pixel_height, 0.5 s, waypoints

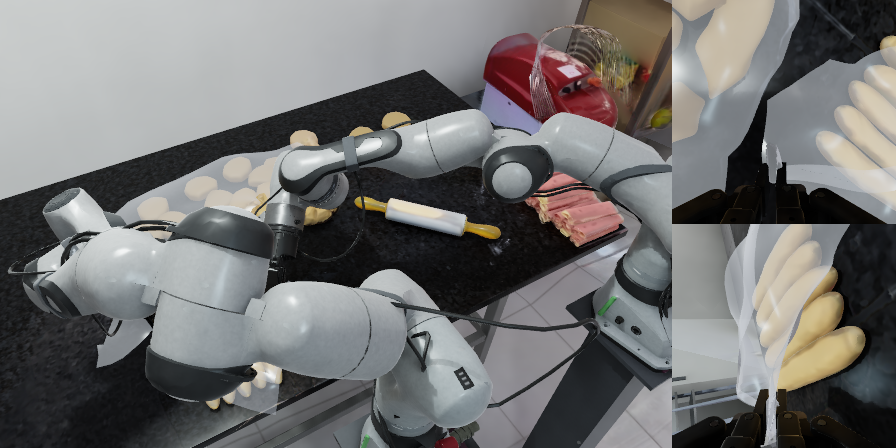R -138 978 702, -13 51 -85, 4 86 51, 10. L -374 985 674, 26 97 -5, 88 -25 -41, 9. Camera 1057, 0 72 70, 100 0 0

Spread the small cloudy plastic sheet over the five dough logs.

R269312056502500495490 L155323058492499501491
